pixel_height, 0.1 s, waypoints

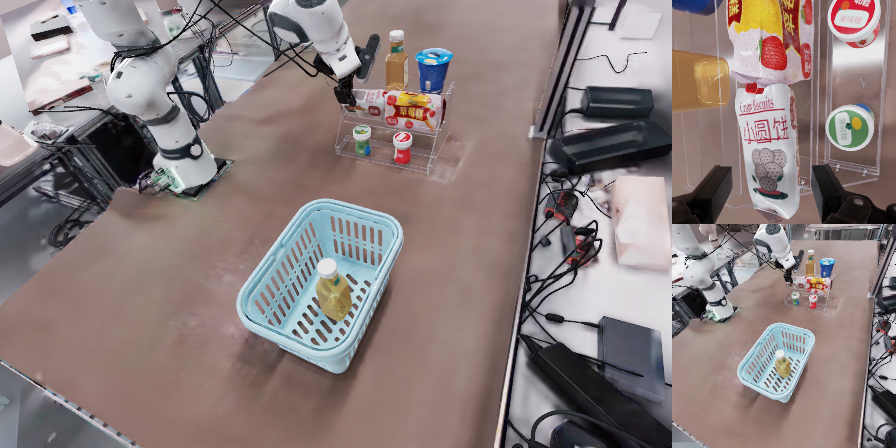R -5 551 1007, 21 87 45, -39 49 -78, 63. Camera 743, -9 74 66, 99 12 0

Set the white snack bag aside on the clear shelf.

R361098164500499499501
